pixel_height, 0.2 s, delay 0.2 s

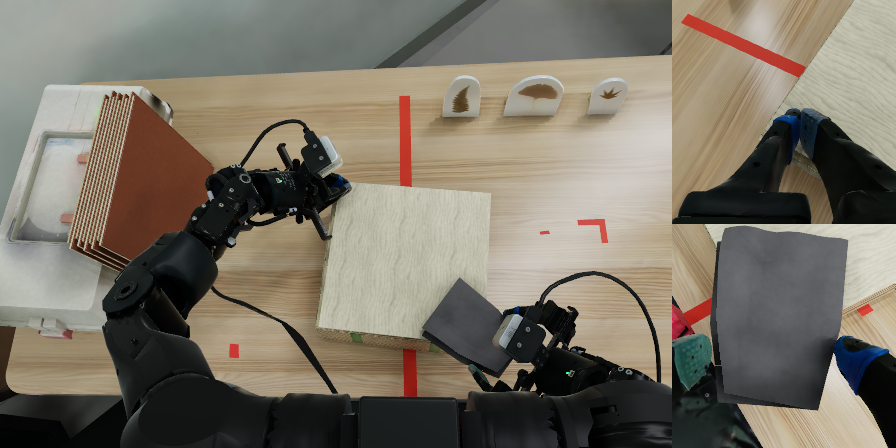R 124 814 151, -59 65 47, 58 -5 81, 79. L -72 811 391, 69 64 34, 43 1 -90, 0. Camera 928, -10 92 38, 99 11 0

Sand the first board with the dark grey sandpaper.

R488338119502500502471 L347184123501500497500
